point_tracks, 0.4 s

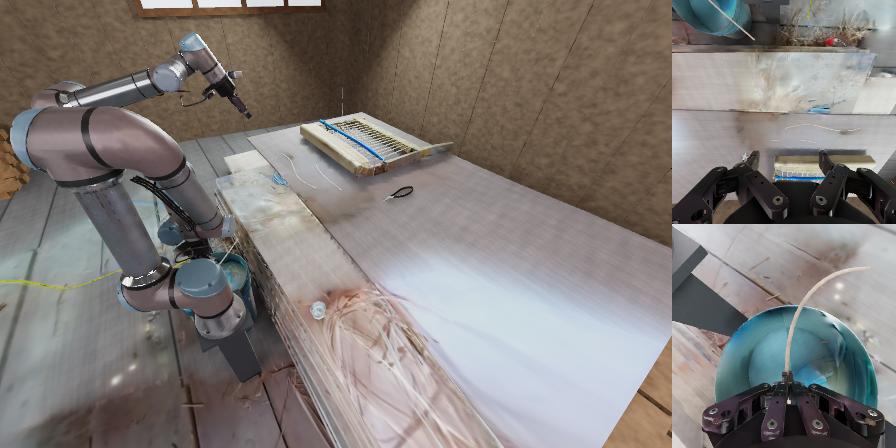R -523 197 1086, 2 87 49, -93 -17 33, 2. L -390 -478 1166, 38 50 78, -54 -56 63, 88. Camera 919, 0 -76 -65
0: (199.4, 248.2, 1.027)
1: (209.5, 273.2, 1.082)
2: (205.3, 271.9, 1.090)
10: (227.5, 90.2, 1.072)
11: (242.7, 111.0, 1.199)
12: (250.8, 118.6, 1.132)

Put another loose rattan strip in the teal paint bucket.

0: (202.4, 255.4, 1.048)
1: (211.9, 279.6, 1.103)
2: (208.1, 278.5, 1.109)
